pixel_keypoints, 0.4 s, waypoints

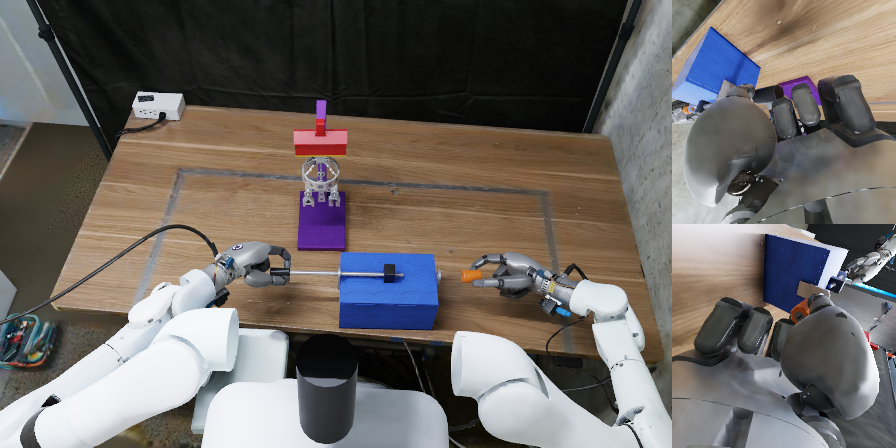R 313 123 1344, -99 12 8, -2 40 -91, 25, tips 11 -143 237, 15 -180 242, 17 -136 140, 37 -141 133, 51 -143 120. L -111 111 1346, 61 45 65, -3 -81 59, 18, tips -34 149 236, -33 176 237, -8 145 143, 13 145 141, 30 153 122. Camera 1292, 1 -59 -81

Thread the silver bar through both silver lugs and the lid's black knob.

R691572500636578492638584508t500500500i500500500m500500500 L421540499458568495457578503t500500500i500500500r500500500
